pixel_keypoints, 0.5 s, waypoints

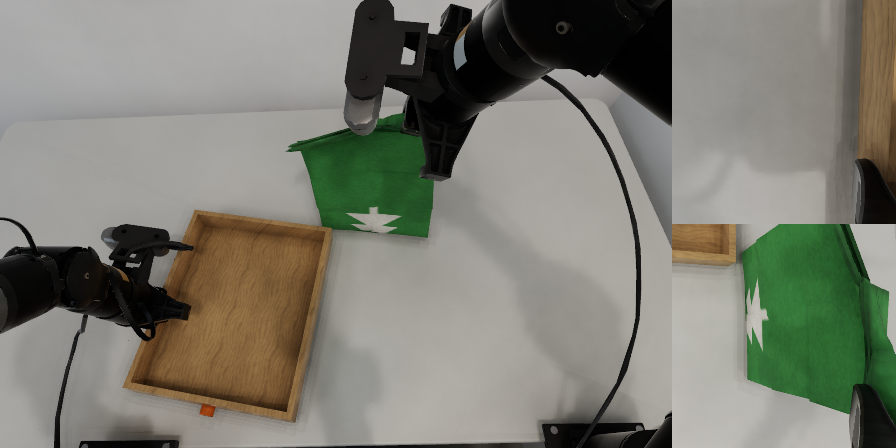R 78 -105 421, -18 7 98, 15 -98 10, 12. L -257 128 613, 7 36 93, 98 13 -12, 8. Camera 621, -4 -49 -87

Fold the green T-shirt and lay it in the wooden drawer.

R638266499575359500578330498 L332627481376648487363644485
